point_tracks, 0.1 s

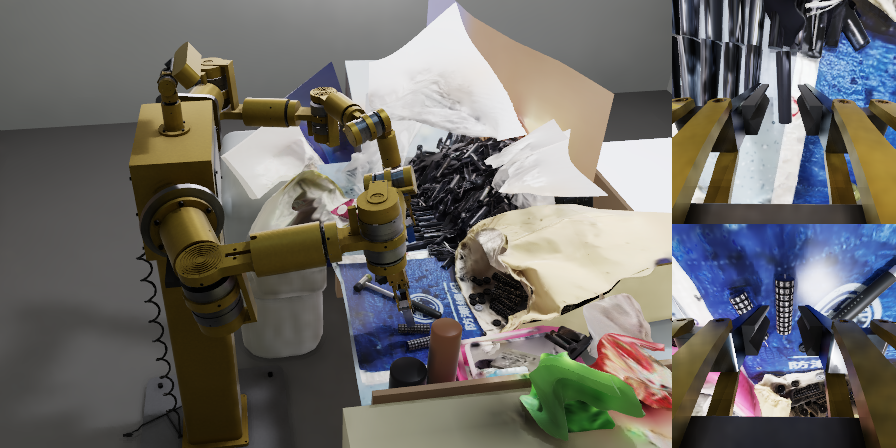R 179 221 1727, 27 80 53, 2 -56 83, 31. L 204 27 2006, 24 76 60, 25 55 -80, 31. Camera 1211, 0 -83 -56
0: (398.3, 277.4, 1.663)
1: (410.3, 322.1, 1.706)
2: (409.0, 308.2, 1.748)
10: (400.6, 200.0, 1.934)
11: (411.4, 238.5, 1.985)
12: (405.4, 228.4, 2.026)

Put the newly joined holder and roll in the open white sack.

0: (407.1, 276.7, 1.658)
1: (414.1, 322.3, 1.703)
2: (413.2, 308.0, 1.745)
10: (400.6, 200.0, 1.933)
11: (411.4, 238.6, 1.985)
12: (405.3, 228.3, 2.026)
